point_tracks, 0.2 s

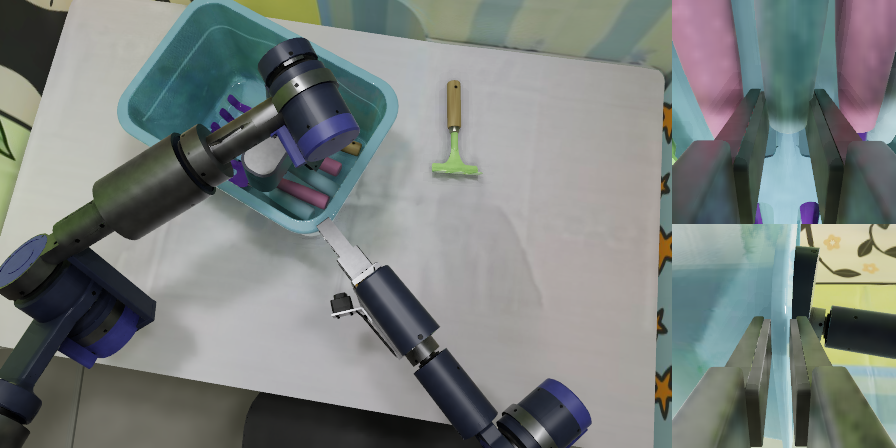R -8 10 616, -59 -75 28, -9 -29 -95, 8. L -78 -98 794, -10 18 98, -50 84 -21, 16. Camera 780, -4 -22 -98
0: (391.6, 311.5, 0.582)
1: (330.8, 235.1, 0.629)
2: (328.4, 228.8, 0.602)
10: (286.4, 133.7, 0.677)
11: (279.8, 170.6, 0.790)
12: (291.8, 152.0, 0.798)

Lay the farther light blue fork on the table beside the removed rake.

0: (391.6, 311.6, 0.582)
1: (330.6, 234.2, 0.625)
2: (328.8, 229.7, 0.606)
10: (283.4, 125.5, 0.650)
11: (280.0, 160.6, 0.766)
12: (287.0, 149.8, 0.770)
